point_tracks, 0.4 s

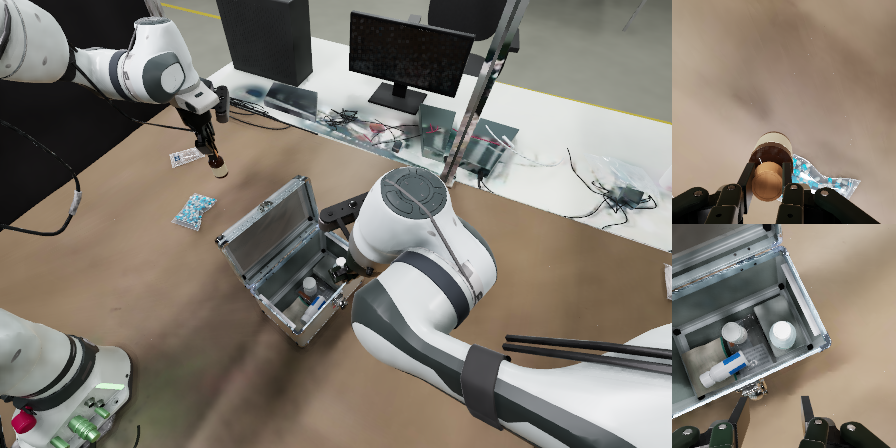R 44 102 643, -10 39 91, 90 -36 26, 46. L -362 -208 917, 3 60 80, 16 79 -59, 26. Camera 792, 0 -59 -81
0: (369.0, 255.9, 0.534)
1: (343.2, 279.8, 0.635)
2: (371.4, 267.0, 0.652)
10: (197.2, 117.9, 0.820)
11: (212.6, 158.5, 0.903)
12: (213.7, 148.2, 0.930)

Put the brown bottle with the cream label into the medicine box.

0: (459.4, 298.6, 0.473)
1: (414.9, 317.6, 0.574)
2: (443.7, 302.2, 0.591)
10: (245.6, 118.5, 0.791)
11: (255.5, 157.1, 0.882)
12: (255.6, 152.4, 0.894)
